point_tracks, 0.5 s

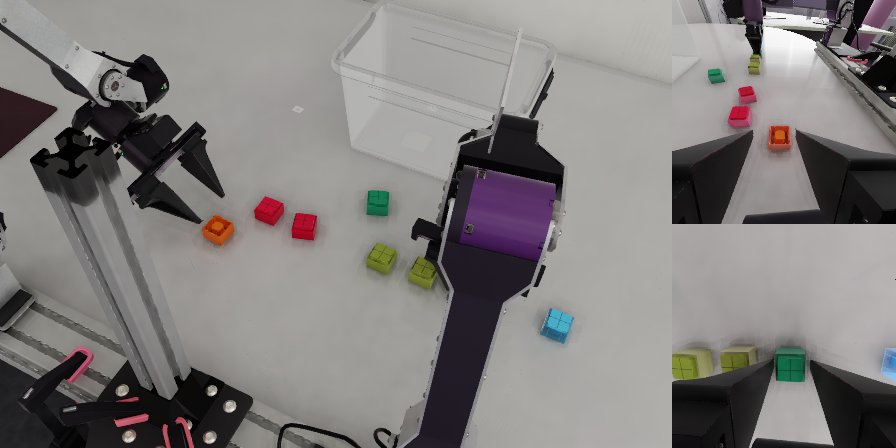R 173 87 865, 0 65 76, 89 35 -30, 45. L -183 -29 916, 71 68 20, -49 68 -54, 52. Camera 735, 0 -64 -76
0: (481.9, 231.6, 0.774)
1: (443.4, 280.4, 0.875)
2: (490.1, 299.2, 0.855)
10: (140.3, 144.0, 0.892)
11: (190.2, 221.0, 0.896)
12: (221.1, 187.1, 0.935)

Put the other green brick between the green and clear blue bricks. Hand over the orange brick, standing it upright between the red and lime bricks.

0: (437.1, 170.3, 0.771)
1: (403.6, 219.8, 0.877)
2: (452.4, 231.6, 0.865)
10: (153.6, 166.8, 0.911)
11: (200.7, 243.1, 0.913)
12: (231.4, 209.9, 0.952)
